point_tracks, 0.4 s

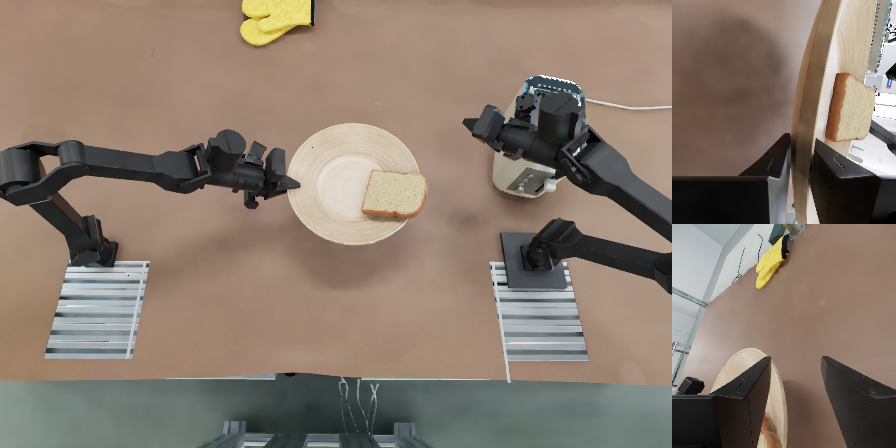R 285 -206 834, -62 -44 65, 68 11 72, 35. L -95 -85 902, 86 12 49, 50 -35 -79, 6. Camera 946, 2 -36 -93
0: (525.3, 143.1, 0.755)
1: (466.2, 121.8, 0.814)
2: (477.6, 129.5, 0.854)
10: (242.4, 177.1, 0.843)
11: (296.6, 184.0, 0.892)
12: (291.8, 188.9, 0.912)

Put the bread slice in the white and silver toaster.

0: (510.8, 180.0, 0.773)
1: (448.3, 163.4, 0.811)
2: (453.6, 173.6, 0.858)
10: (242.4, 177.1, 0.843)
11: (296.0, 184.5, 0.894)
12: (292.4, 188.3, 0.910)
